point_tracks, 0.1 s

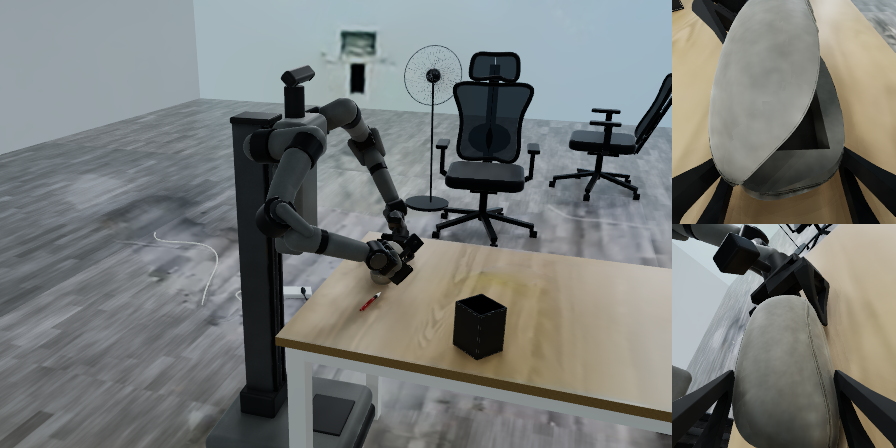R 163 106 1910, 7 -10 99, 69 72 2, 74. L 175 118 2032, -30 67 -68, -94 -10 32, 74. Base. Camera 830, 0 -94 -34
0: (391.4, 266.1, 1.791)
1: (379.8, 248.1, 1.909)
2: (401.6, 270.7, 1.911)
10: (400.0, 235.5, 2.114)
11: (376.9, 259.5, 2.047)
12: (405.7, 263.1, 2.018)
base: (0.000, 0.000, 0.000)

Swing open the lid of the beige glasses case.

0: (395.3, 267.8, 1.789)
1: (385.0, 247.8, 1.903)
2: (401.1, 270.3, 1.911)
10: (399.6, 235.9, 2.113)
11: (378.0, 260.1, 2.044)
12: (403.6, 263.4, 2.018)
